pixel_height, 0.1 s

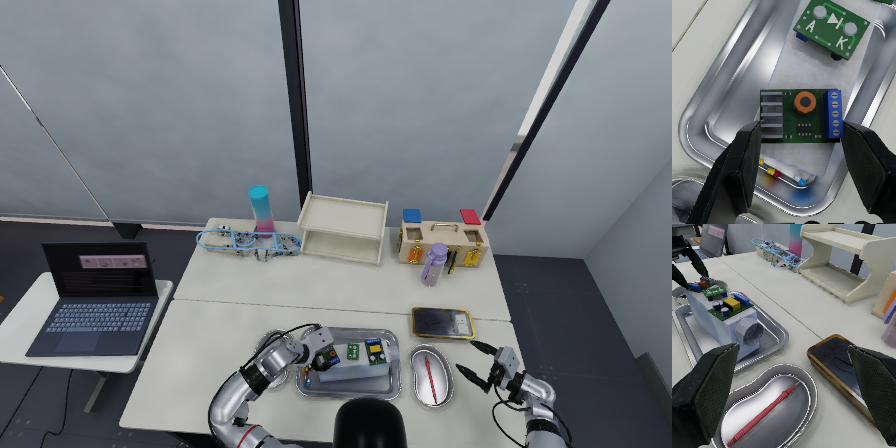R 327 859 344, -76 18 63, 64 1 77, 73. L -32 939 373, 55 79 26, 44 -1 -90, 52. Camera 1052, 0 73 68, 100 0 0

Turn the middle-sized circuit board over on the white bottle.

R467355193500500500501 L326351145501502495488
